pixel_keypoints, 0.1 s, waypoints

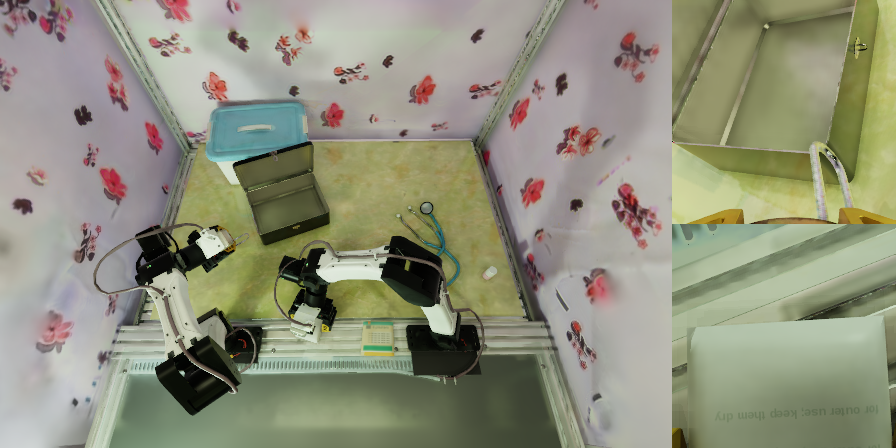R -71 284 899, -15 85 50, -95 -26 16, 67. L -291 39 860, 55 -37 75, 55 84 1, 29. Camera 950, 0 -50 -87

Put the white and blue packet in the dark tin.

R481571469485629470460612472 L354551499398531500390512500
